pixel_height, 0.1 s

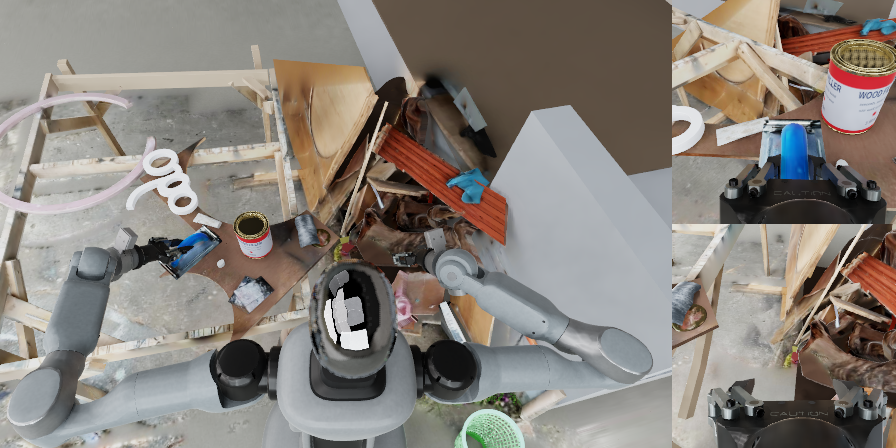R 239 1075 598, -21 78 59, 95 1 32, 86. L -430 1090 619, 49 64 59, 76 0 -65, 29. Camera 1190, 2 84 54, 100 -2 0

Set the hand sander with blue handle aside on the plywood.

R384246110497502498499 L190250066501503500483
